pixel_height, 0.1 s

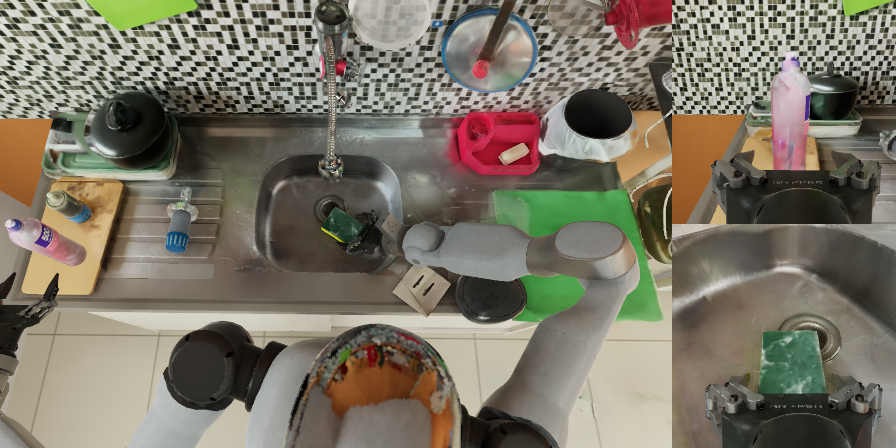R 30 1117 405, -58 71 40, 56 0 83, 96. L -659 895 220, 1 26 97, 100 0 -1, 93. Camera 1139, 0 94 35, 100 0 0

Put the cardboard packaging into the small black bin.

R354229057501497499501 L036274244500500500501
